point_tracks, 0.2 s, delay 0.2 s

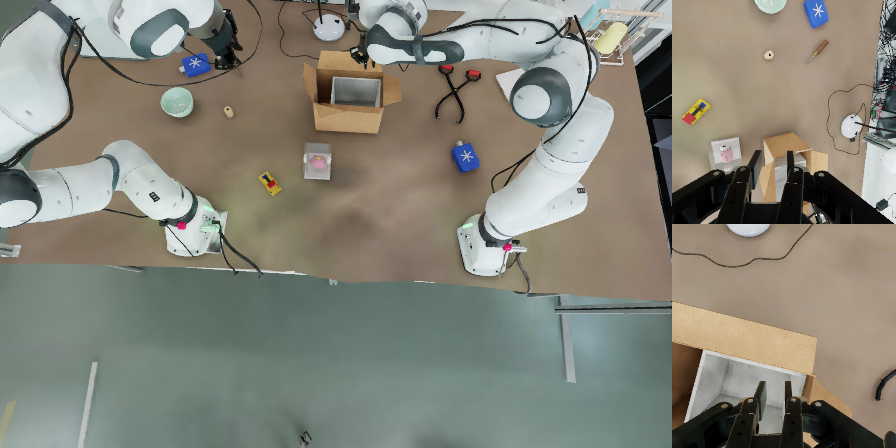R 113 -539 1143, 3 12 99, 98 -21 0, 24. L -257 -439 877, 10 -8 99, 10 -99 -9, 31. Camera 1201, 1 -26 -97
0: (372.2, 40.4, 1.024)
1: (363.2, 65.2, 1.143)
2: (375.8, 62.5, 1.143)
10: (215.8, 31.8, 0.758)
11: (237.4, 44.1, 0.875)
12: (235.8, 64.3, 0.879)

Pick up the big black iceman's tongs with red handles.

0: (392.5, 39.7, 1.034)
1: (380.0, 66.2, 1.151)
2: (392.1, 62.1, 1.154)
10: (215.9, 31.7, 0.758)
11: (237.4, 44.0, 0.875)
12: (235.9, 64.3, 0.879)
